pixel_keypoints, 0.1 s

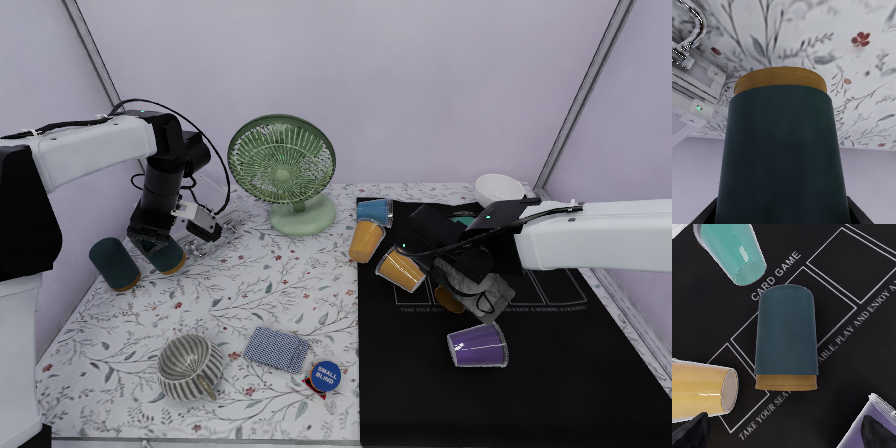R 224 104 594, 30 24 92, 70 60 -39, 89. L -365 28 671, -44 68 58, 10 69 -72, 66. Camera 598, -2 -74 -67

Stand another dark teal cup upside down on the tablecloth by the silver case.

R630578500600557502654622498 L332474528304555513318512509
